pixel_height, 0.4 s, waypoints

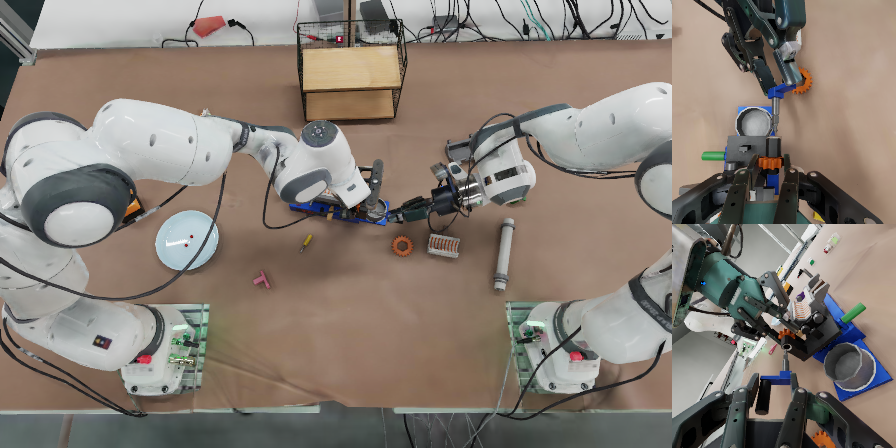R 134 934 349, -93 30 -19, 14 78 61, 40. L 35 944 379, 23 97 -4, -19 0 -98, 30. Camera 1055, -2 94 33, 100 2 0

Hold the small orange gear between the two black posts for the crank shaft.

R390216120500501499461 L355208111500500500470
